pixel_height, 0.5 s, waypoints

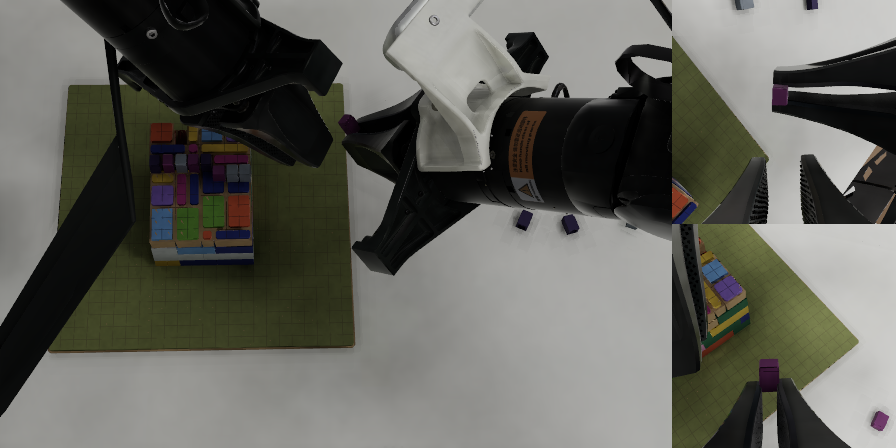R 46 587 319, -59 70 41, 57 -1 82, 6. L 3 564 307, 62 76 -21, 66 -64 -38, 14. Camera 680, 4 91 41, 100 -4 0

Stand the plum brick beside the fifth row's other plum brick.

R351172094511482501495 L298141116499500500499
